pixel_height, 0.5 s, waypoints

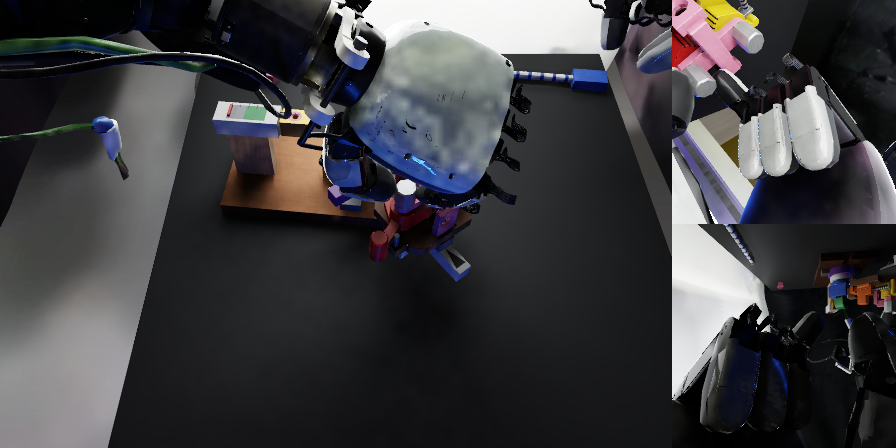R 246 320 397, -79 39 -48, 46 -13 -88, 22, tips 40 96 67, 43 48 72, 23 74 4, 38 72 -10, 49 71 -26. L 46 350 268, -7 97 -22, 97 2 -22, 15, tips 34 -93 72, 34 -50 74, 17 -76 7, 31 -76 -4, 42 -80 -24. Camera 463, -2 83 56, 100 3 0

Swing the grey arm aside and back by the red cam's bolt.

R631048143500500500504t500500500i500501500m500500500 L400195113498501500485t500500500m500500500
